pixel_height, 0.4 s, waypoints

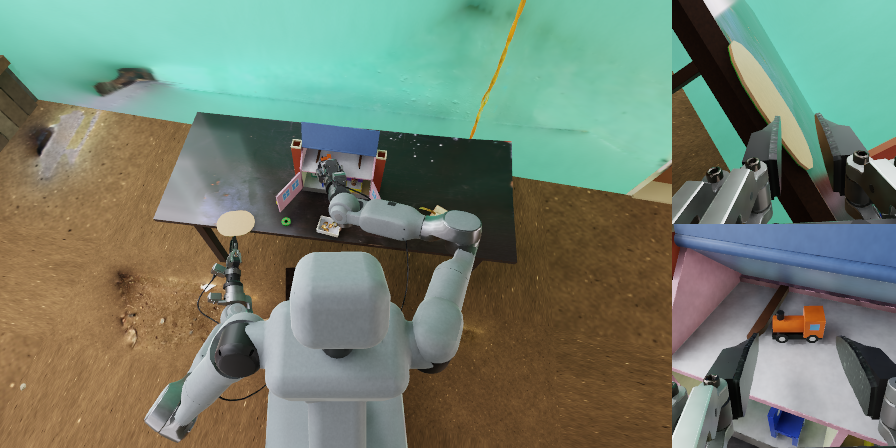R -28 1105 841, -18 42 89, 98 0 19, 53. L -381 1250 590, -12 -1 99, 46 -89 5, 22. Camera 1274, 0 88 47, 100 -1 0

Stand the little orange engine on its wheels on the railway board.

R327163169500500500501 L232242004510481447499
